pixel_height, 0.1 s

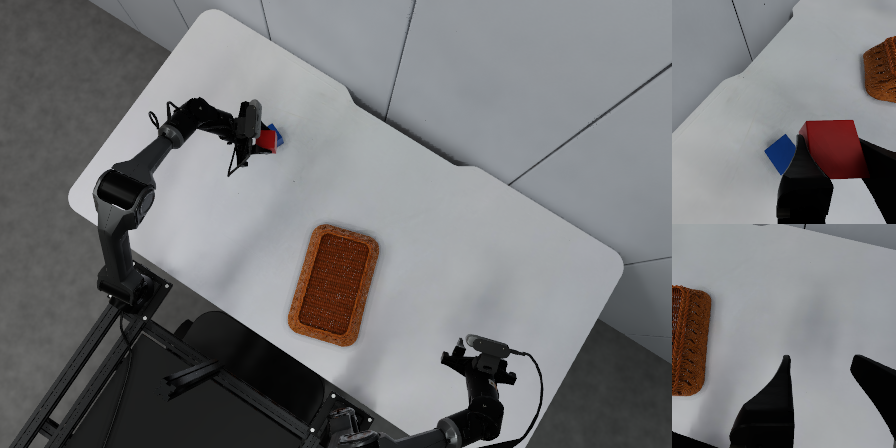R 312 1237 -80, 15 85 51, 96 0 -29, 65. L -177 1301 424, 66 75 -1, -4 2 -100, 46. Camera 1432, 0 99 16, 100 0 0

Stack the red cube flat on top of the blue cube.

R476349195500500500501 L262136127499501500454
